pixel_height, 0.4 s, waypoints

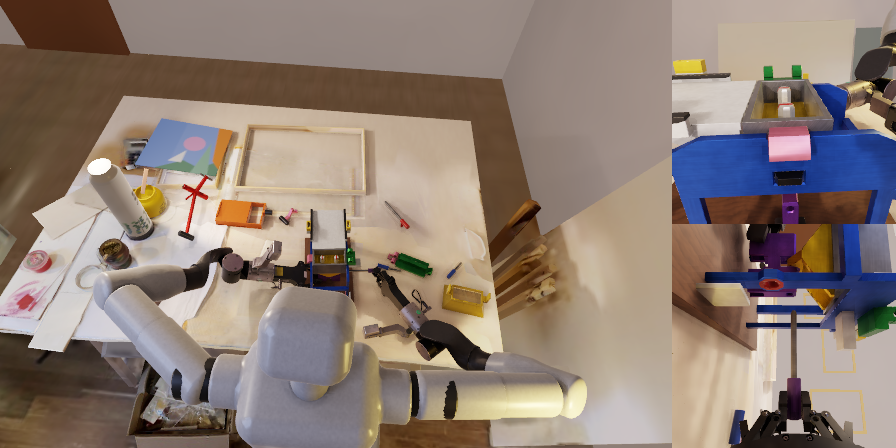R 151 1081 575, -56 0 83, 0 -100 0, 12. L -26 1118 575, 96 27 3, 3 1 -100, 14. Camera 1152, 2 82 57, 100 -3 0

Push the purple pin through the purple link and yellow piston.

R377273071500500500488 L317277039500500500486
